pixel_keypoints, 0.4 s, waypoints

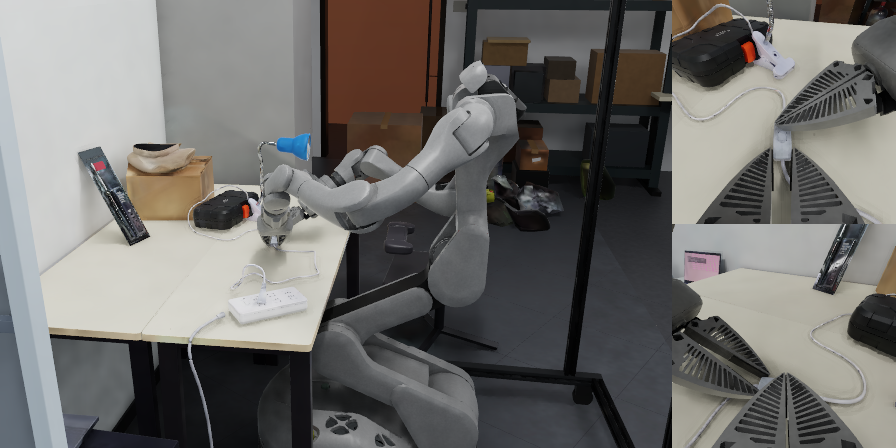R -191 23 2174, -78 63 -5, -33 -32 89, 0. L -191 54 2137, -10 43 90, 99 -5 13, 23. Camera 803, 0 -94 -34

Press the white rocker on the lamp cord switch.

R469483502440519501438516501 L439501500443525500432527500
